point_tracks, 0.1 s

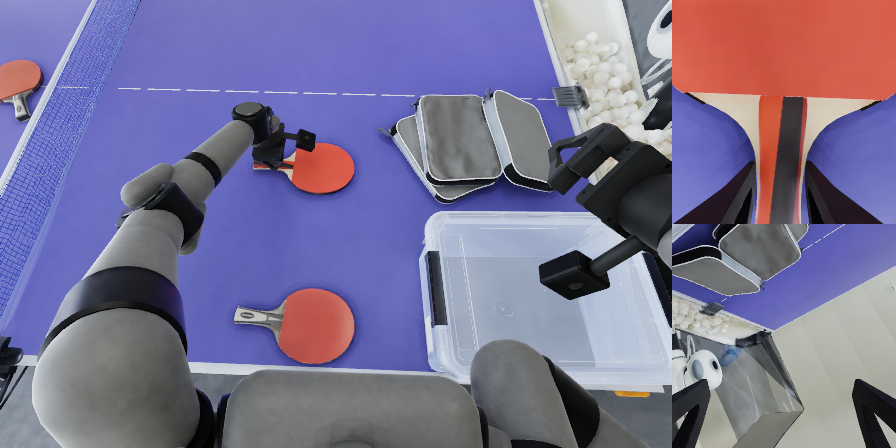R 274 -57 382, 3 -45 89, -85 -48 -21, 89. L -157 -159 904, 0 42 91, -4 91 -42, 30. Camera 775, 0 -42 -91
0: (682.8, 221.2, 0.275)
1: (624.1, 196.7, 0.394)
2: (553.1, 145.1, 0.371)
10: (266.2, 130.8, 0.795)
11: (273.4, 170.0, 0.893)
12: (275.6, 153.6, 0.914)

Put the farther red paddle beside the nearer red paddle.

0: (682.8, 221.2, 0.275)
1: (624.0, 196.6, 0.394)
2: (553.1, 145.2, 0.371)
10: (266.2, 129.9, 0.793)
11: (274.1, 164.3, 0.897)
12: (275.0, 157.8, 0.906)
